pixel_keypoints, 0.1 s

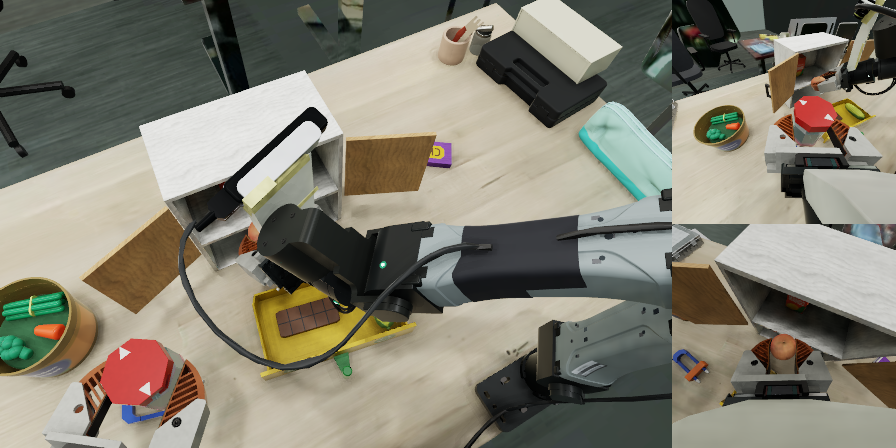R -99 11 596, -58 -22 78, 65 -70 29, 46. L -204 169 468, 11 -69 72, 99 11 -5, 63. Camera 659, 0 -46 -89

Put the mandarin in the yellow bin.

R514559457457587476474529476 L265884500350729501292717499
